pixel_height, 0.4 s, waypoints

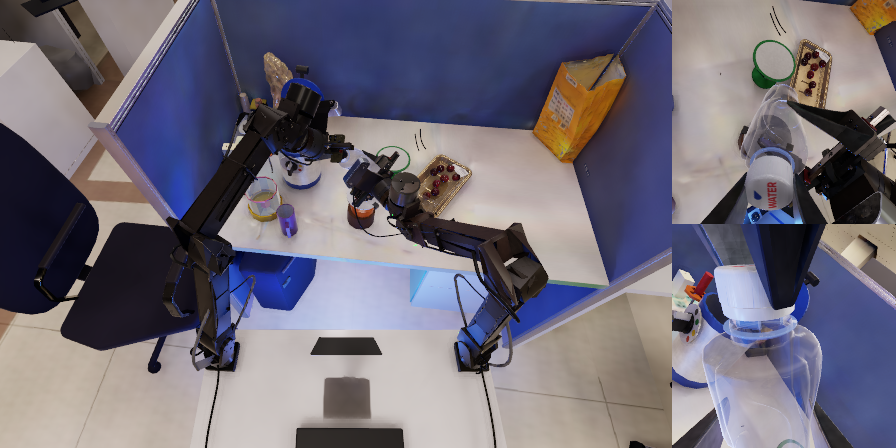R 49 679 602, -54 4 84, 60 -68 42, 55. L -2 619 572, 56 74 38, 82 -40 -42, 31. Camera 916, -1 85 52, 100 1 0

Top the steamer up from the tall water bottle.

R358163237500499500485 L333152314496493496487
